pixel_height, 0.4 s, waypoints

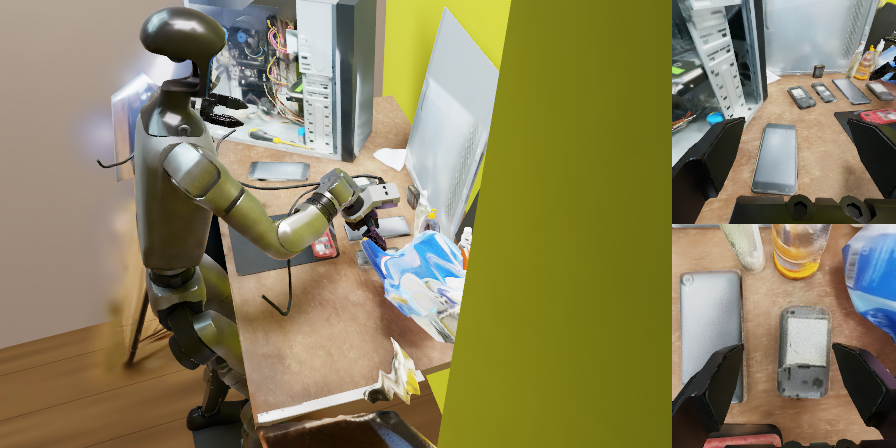R 85 862 1027, 53 84 11, 16 3 -99, 69. L -227 740 1327, 97 25 -2, -1 -4 -100, 82. Camera 917, 0 63 78, 100 1 0

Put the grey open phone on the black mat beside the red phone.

R376237054496503505501 L241115178
